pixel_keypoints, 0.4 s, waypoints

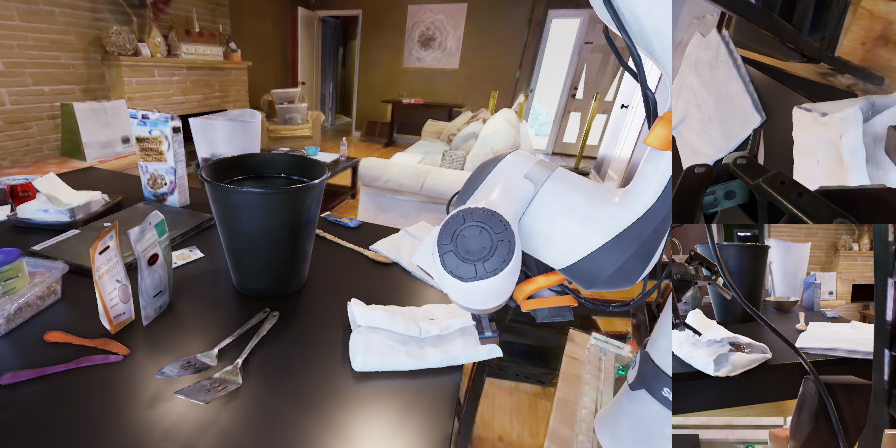R 252 134 631, 36 33 87, 8 92 -38, 89. Camera 481, 3 -91 -41

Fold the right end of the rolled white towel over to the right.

R640605507634571505649663513
